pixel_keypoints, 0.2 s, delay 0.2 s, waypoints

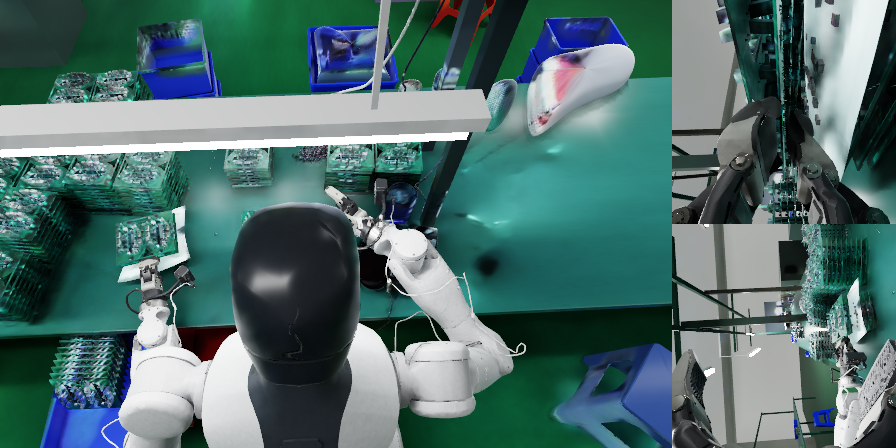R -20 -54 1019, -76 -51 40, 6 55 83, 120. L -570 113 1221, -30 -81 51, 1 53 85, 3. Camera 1216, 0 -50 -87

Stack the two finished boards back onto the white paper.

R529505500490442496494493503 L321608521319558516317555523
